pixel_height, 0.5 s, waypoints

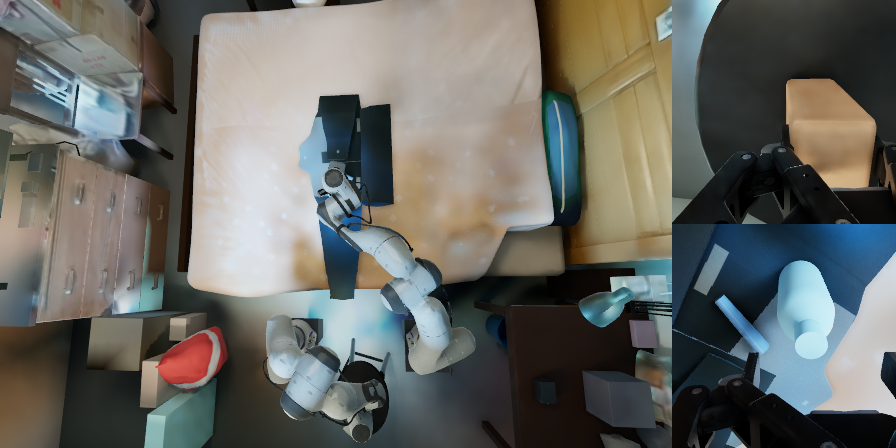R -143 1518 413, -11 98 17, -84 0 -54, 87. L -24 1704 -553, 0 100 1, 99 0 15, 50. Camera 1721, -8 98 16, 100 8 0

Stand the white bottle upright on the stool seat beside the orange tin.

R333188163500498500484 L362401021500499500527
